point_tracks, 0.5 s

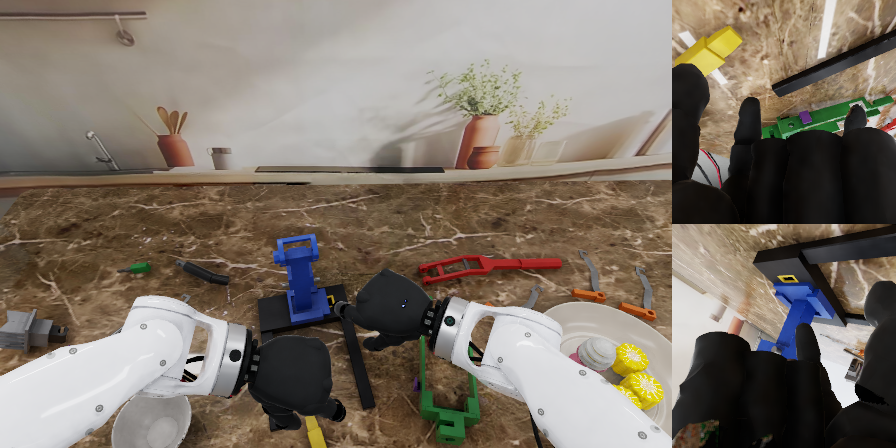R 39 156 614, -51 61 61, 60 76 -25, 46, tips -8 -118 205, 7 -175 197, -25 -133 94, -8 -135 88, 8 -125 80. L -34 262 535, 14 89 43, 93 -26 25, 30, tips -11 129 200, 0 164 191, -23 131 94, -13 128 84, 4 124 76. Camera 625, 0 -69 -73
0: (407.7, 282.9, 0.541)
1: (348.0, 305.1, 0.623)
2: (374.0, 339.5, 0.606)
3: (-0.008, -0.118, 0.205)
4: (0.007, -0.175, 0.197)
5: (-0.025, -0.133, 0.094)
6: (-0.008, -0.135, 0.088)
7: (0.008, -0.125, 0.080)
10: (295.5, 348.1, 0.483)
11: (328.4, 406.9, 0.541)
12: (294.2, 420.9, 0.528)
13: (-0.011, 0.129, 0.200)
14: (0.000, 0.164, 0.191)
15: (-0.023, 0.131, 0.094)
16: (-0.013, 0.128, 0.084)
17: (0.004, 0.124, 0.076)

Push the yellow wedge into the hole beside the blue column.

0: (396.4, 283.3, 0.532)
1: (340.6, 308.1, 0.615)
2: (366.8, 338.0, 0.602)
3: (-0.006, -0.120, 0.204)
4: (0.009, -0.172, 0.196)
10: (278.1, 347.7, 0.477)
11: (308.9, 403.9, 0.542)
12: (268.8, 419.5, 0.524)
13: (-0.013, 0.127, 0.201)
14: (-0.001, 0.167, 0.193)
